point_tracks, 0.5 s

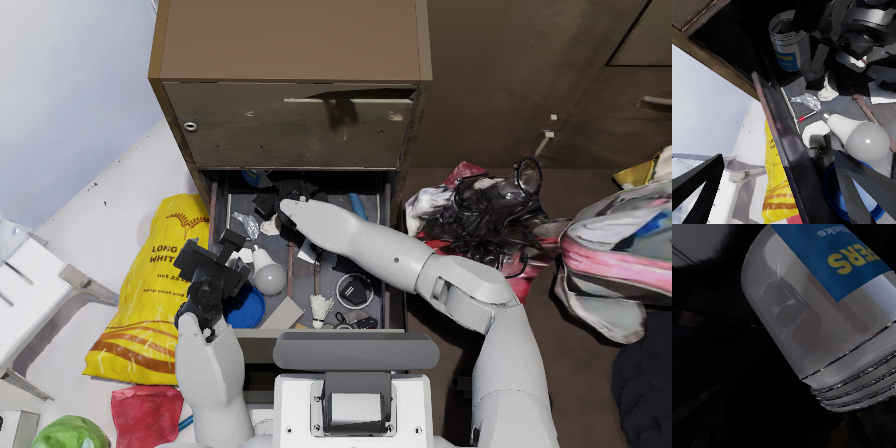R -116 -141 1479, -13 -51 85, -60 -64 -48, 86. L -242 57 1223, -3 -46 89, 84 47 27, 89. Camera 1418, 1 -39 -92
0: (292.1, 189.2, 1.377)
1: (302.2, 181.2, 1.505)
2: (274.8, 151.6, 1.454)
10: (207.2, 284.6, 1.117)
11: (240.6, 264.3, 1.238)
12: (192.4, 239.8, 1.208)

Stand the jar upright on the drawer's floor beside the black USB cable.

0: (300.6, 195.5, 1.372)
1: (305.9, 182.4, 1.491)
2: (288.1, 162.8, 1.459)
10: (207.2, 284.6, 1.117)
11: (240.6, 264.3, 1.238)
12: (192.5, 239.8, 1.208)
